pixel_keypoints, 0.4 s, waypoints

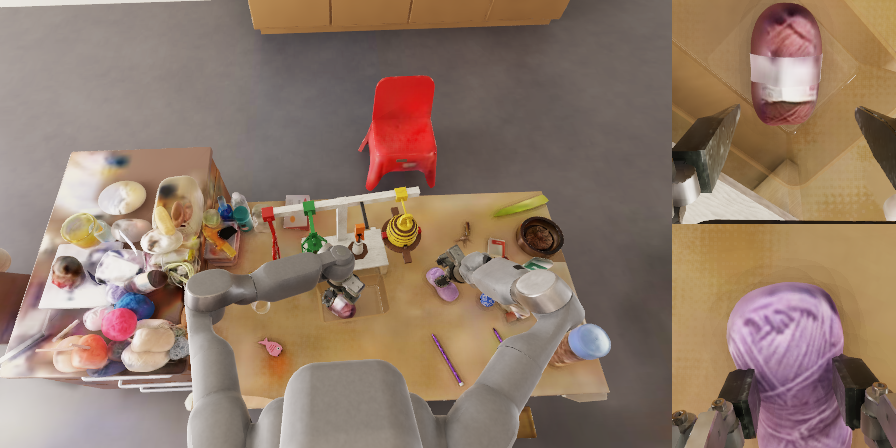R 388 207 1489, -13 25 96, 83 -49 25, 44. L 7 248 1363, 2 48 88, -65 67 -35, 75. Camera 1451, -1 -46 -89

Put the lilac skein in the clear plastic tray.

R616573470597586473608575471 L497589489497613498505595485
